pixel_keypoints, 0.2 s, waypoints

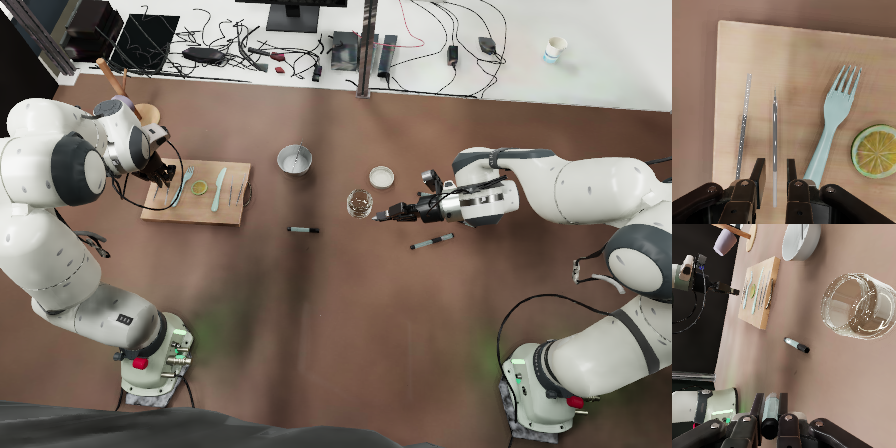R 133 -22 1120, -89 14 43, 45 20 87, 14. L -559 -133 1274, -1 43 90, 100 -3 3, 21. Camera 1168, 1 -43 -90

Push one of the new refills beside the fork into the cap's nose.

R587479500545488505547490495 L314409503333439503324439503
